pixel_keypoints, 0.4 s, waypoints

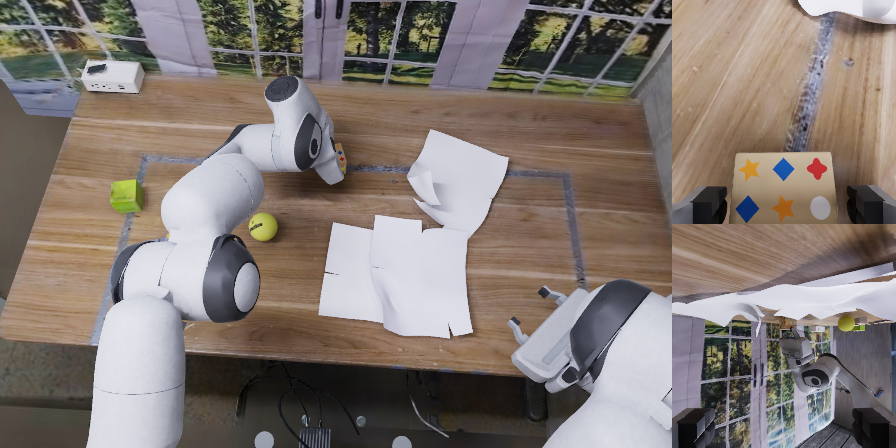R 372 161 1031, -67 -67 33, -74 60 -30, 78. L -8 -164 1269, 34 33 88, 25 87 -43, 66. Camera 1128, 0 -44 -90

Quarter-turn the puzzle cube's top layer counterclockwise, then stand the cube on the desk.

R743695500709601500676650500 L478359502500413505493380499
